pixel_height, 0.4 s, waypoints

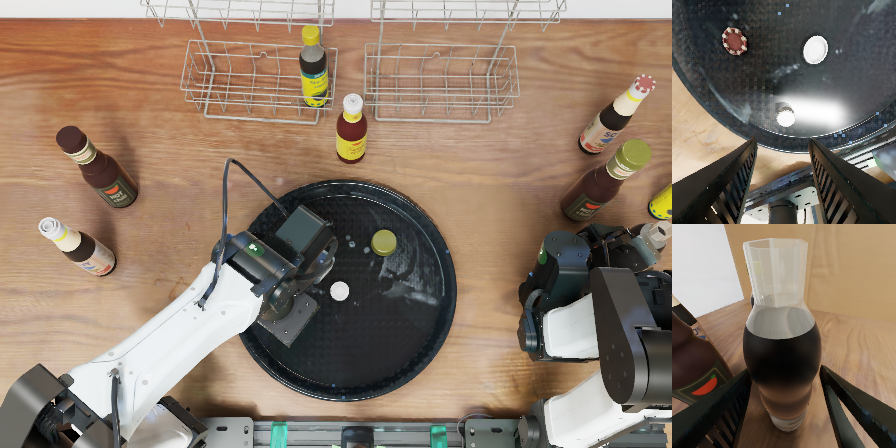R 433 801 241, 87 22 43, 44 0 -90, 68. L -84 806 152, 1 100 1, 80 0 -61, 54. Camera 896, 0 94 34, 100 0 0

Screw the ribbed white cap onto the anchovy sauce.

R630251096500500500495 L280313089500500500501
